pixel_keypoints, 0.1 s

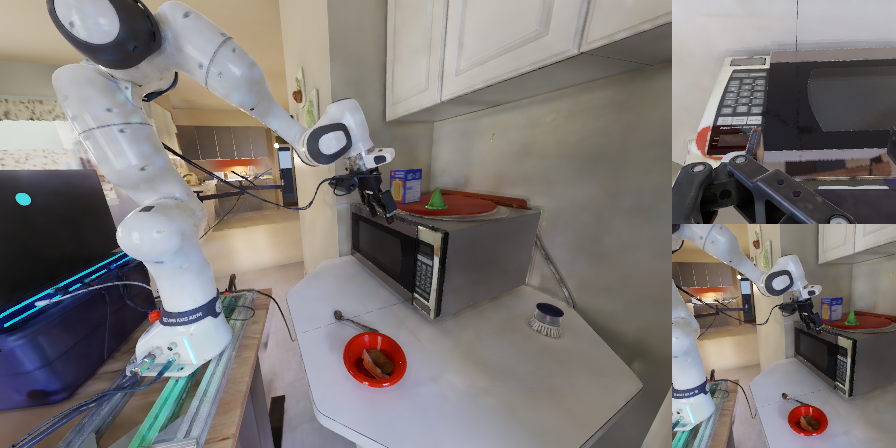R 145 -12 660, 38 84 39, -38 -24 89, 89. Camera 493, -4 -96 -28

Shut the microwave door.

R534442499557501493536488505
